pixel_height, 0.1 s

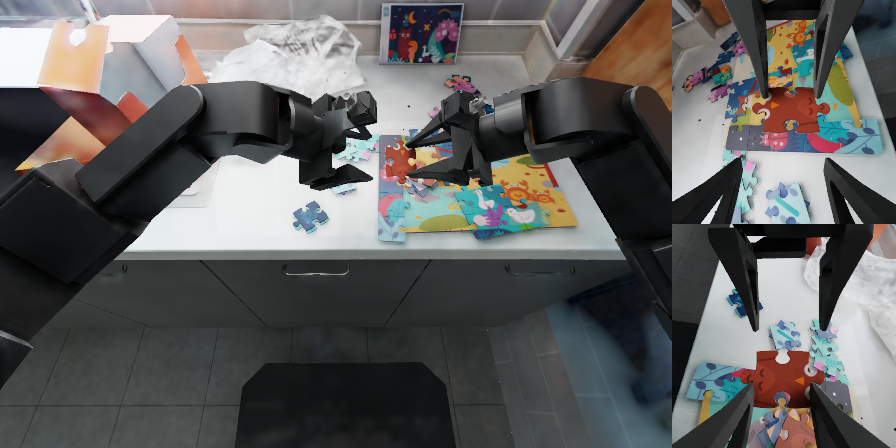R 113 324 292, -77 60 21, 0 -33 95, 42. L 40 329 300, 78 58 22, 1 34 -94, 62. Base. Camera 430, 0 87 50, 100 0 0

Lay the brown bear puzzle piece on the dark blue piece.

R414158107500500500495 L364157101500500500501 B500500500
